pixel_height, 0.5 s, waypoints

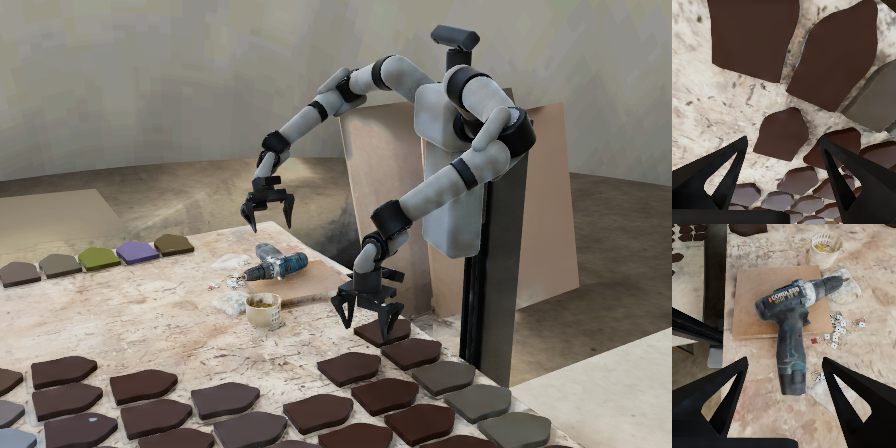R -166 720 1955, 23 73 -64, -94 0 -34, 89. L 62 752 1441, 0 100 -3, 80 -2 -60, 89. Camera 824, 0 34 94, 100 0 0

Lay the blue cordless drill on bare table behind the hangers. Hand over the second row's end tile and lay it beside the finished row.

R267229098488500494500 L367346038501506500499
